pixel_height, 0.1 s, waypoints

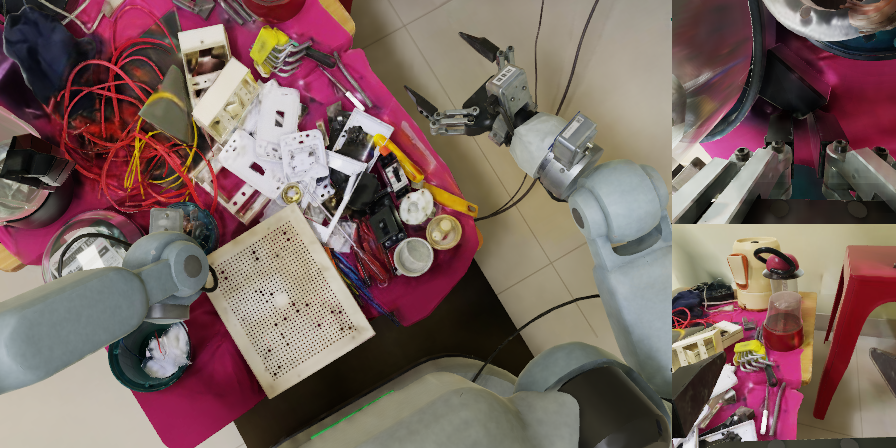R 125 813 333, -68 26 69, 71 -1 70, 101. L -280 1047 35, -27 96 -7, 96 27 1, 11. Camera 1060, 0 99 14, 100 0 0

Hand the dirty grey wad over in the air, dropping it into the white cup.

L166297013499500501496
